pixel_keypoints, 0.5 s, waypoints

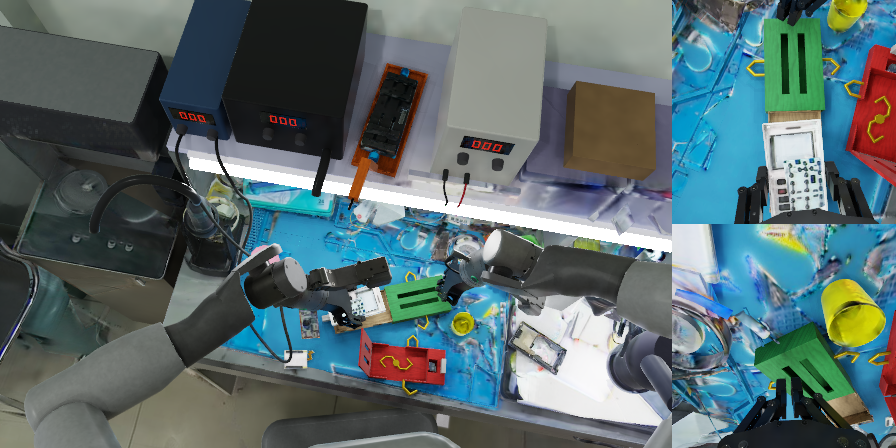R 201 120 1091, -25 28 92, -32 88 -36, 5. L 36 149 1067, 51 23 83, 25 88 -40, 54. Camera 1163, 0 -37 -93

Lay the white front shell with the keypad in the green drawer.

R634574500606582501603605499 L497604517534642516527596511
